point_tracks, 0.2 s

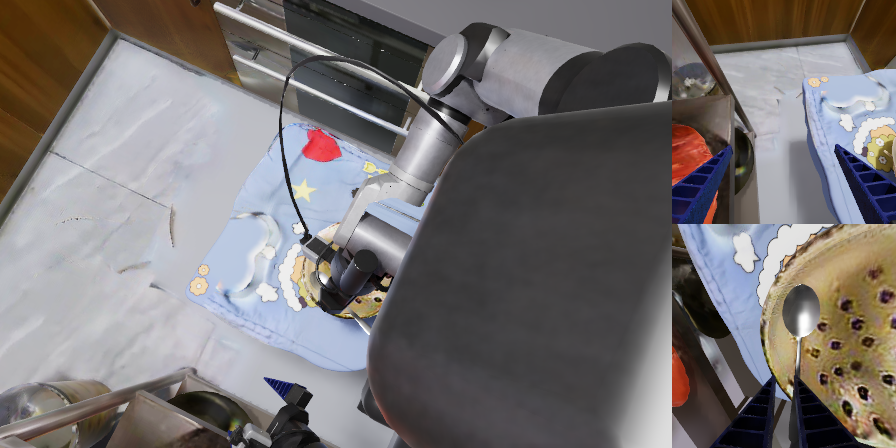R 5 153 978, -25 41 88, 67 -58 46, 20. L -147 313 845, -66 -33 67, 55 -82 14, 103. Camera 1093, 0 -18 -98
0: (355.5, 282.8, 0.873)
1: (331.6, 308.1, 0.969)
2: (345.0, 295.0, 0.987)
10: (292.4, 452.7, 0.764)
11: (270.7, 376.3, 0.853)
12: (228.8, 439.4, 0.836)

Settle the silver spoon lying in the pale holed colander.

0: (356.2, 280.2, 0.891)
1: (333.0, 304.6, 0.988)
2: (345.3, 292.7, 1.005)
